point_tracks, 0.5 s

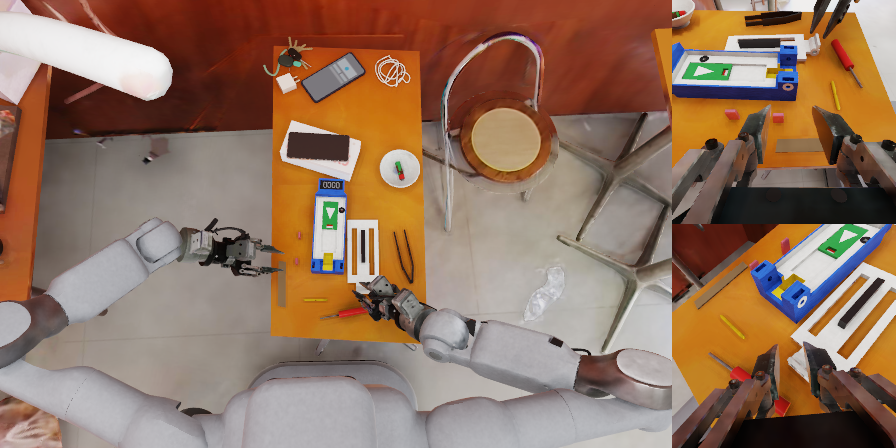R 55 156 1343, -55 -22 81, 66 -71 26, 26. L -135 89 1322, 81 17 56, -2 97 -26, 39. Camera 1391, 0 -25 -97
0: (389.4, 305.1, 1.246)
1: (352.4, 295.4, 1.338)
2: (364.6, 281.6, 1.349)
10: (233.5, 254.6, 1.255)
11: (278.8, 273.7, 1.315)
12: (280.0, 249.2, 1.330)

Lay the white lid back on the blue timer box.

0: (384.4, 297.4, 1.243)
1: (353.0, 281.0, 1.341)
2: (368.9, 272.5, 1.352)
10: (233.5, 254.6, 1.255)
11: (278.8, 273.9, 1.314)
12: (280.0, 249.0, 1.330)
